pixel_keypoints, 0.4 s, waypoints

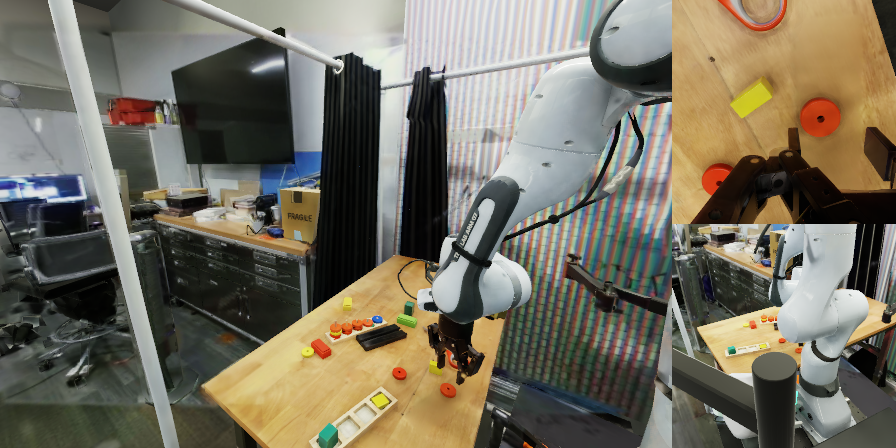R 276 358 654, 1 97 24, 48 20 -86, 49. Camera 563, -1 -97 -23

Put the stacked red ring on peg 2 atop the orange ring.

R616679518598726525627761509
